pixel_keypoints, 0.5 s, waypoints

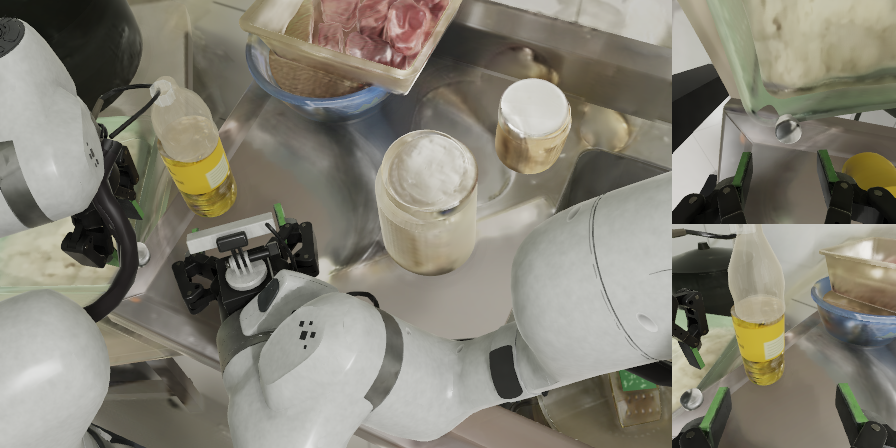R -110 -2 909, -23 -64 73, 95 -30 4, 91. L -257 15 979, 12 50 86, 22 -85 47, 61. Camera 891, -11 -50 -86

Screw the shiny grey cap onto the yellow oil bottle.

R420609500355519500452474501 L258440512306476511283567509
